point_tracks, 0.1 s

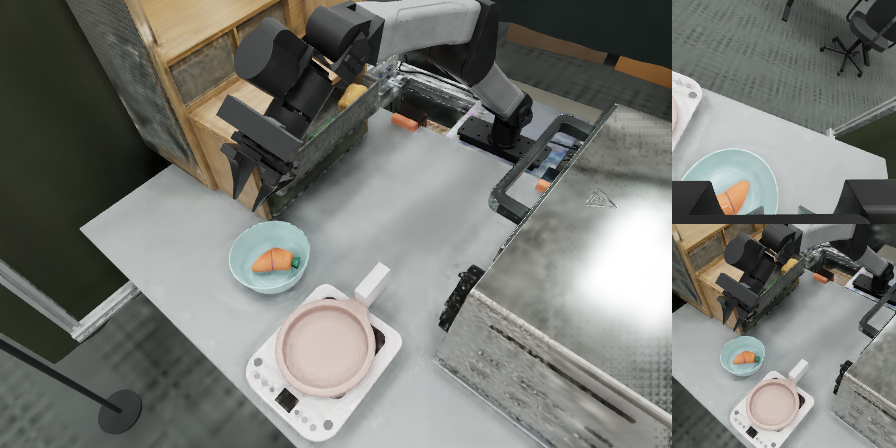R -125 -36 612, -55 81 21, -83 -56 0, 30. Camera 602, -7 -61 -79
0: (292.4, 126.1, 0.587)
1: (262.6, 208.2, 0.612)
2: (233.9, 188.8, 0.612)

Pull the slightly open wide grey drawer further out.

0: (293.4, 122.6, 0.586)
1: (263.8, 205.1, 0.611)
2: (234.7, 185.4, 0.611)
